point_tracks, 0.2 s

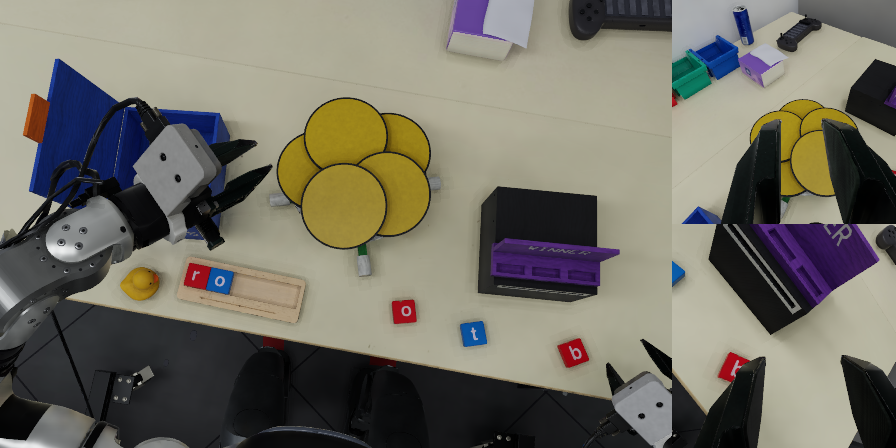R 336 155 678, -16 -60 78, 67 -65 -36, 43. L -77 -59 549, 74 -46 50, 57 81 -11, 23. Camera 846, 0 -24 -97
0: (697.8, 455.6, 0.584)
1: (607.6, 375.8, 0.690)
2: (654.6, 344.3, 0.667)
10: (135.3, 218.6, 0.490)
11: (266.3, 178.8, 0.547)
12: (240.0, 141.2, 0.551)

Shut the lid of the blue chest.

0: (697.9, 455.6, 0.585)
1: (607.5, 375.9, 0.690)
2: (654.8, 344.2, 0.667)
10: (101.4, 225.0, 0.490)
11: (232.3, 172.3, 0.543)
12: (202.4, 136.2, 0.547)
